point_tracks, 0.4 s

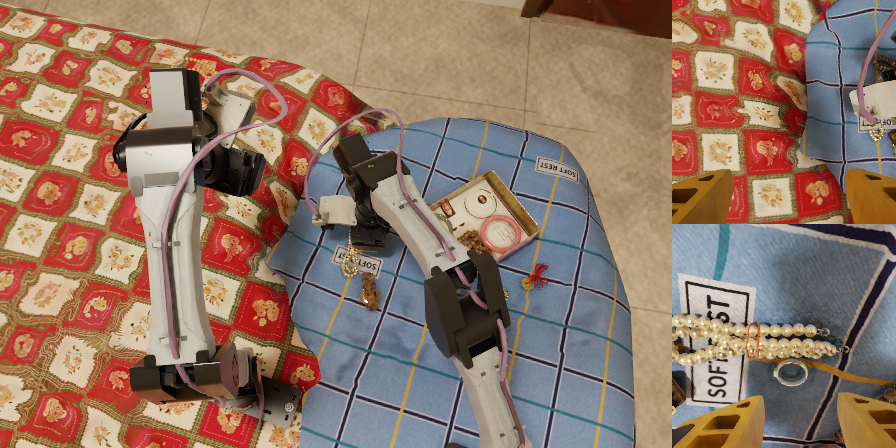R 61 12 1101, -1 35 94, 8 -93 35, 38. L -153 -88 848, 17 -7 98, 94 31 -14, 58. Camera 1070, 0 -39 -92
0: (372.8, 206.4, 0.989)
1: (367.4, 244.9, 1.091)
2: (369.1, 216.0, 1.111)
10: (197.5, 160.6, 0.730)
11: (255.5, 171.5, 0.843)
12: (206.3, 155.6, 0.854)

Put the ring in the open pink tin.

0: (372.6, 209.6, 0.997)
1: (368.8, 248.6, 1.098)
2: (370.5, 219.7, 1.120)
10: (197.6, 160.5, 0.731)
11: (255.3, 171.3, 0.843)
12: (206.5, 155.5, 0.854)
